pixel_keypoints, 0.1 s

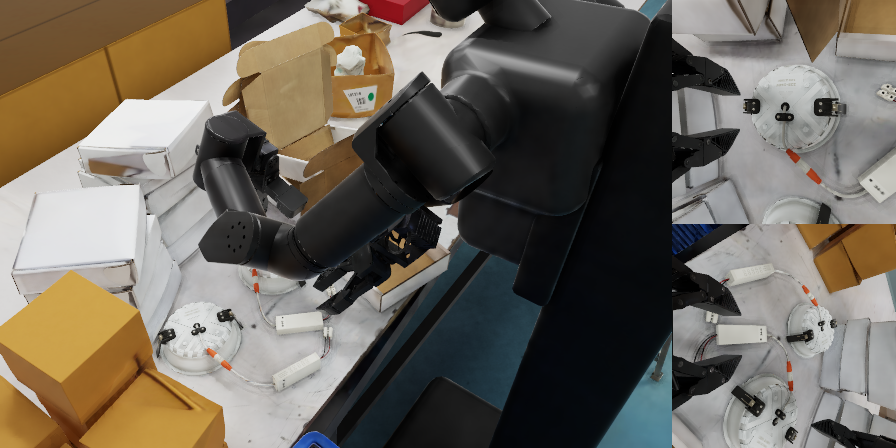R -29 149 1225, -70 57 43, -11 -68 73, 54. L -196 4 1344, -18 58 79, -63 55 -54, 45. Camera 1040, 0 -72 -70

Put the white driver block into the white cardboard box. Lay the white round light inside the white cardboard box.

R526565499486637497482591500 L416449505401514502424488505
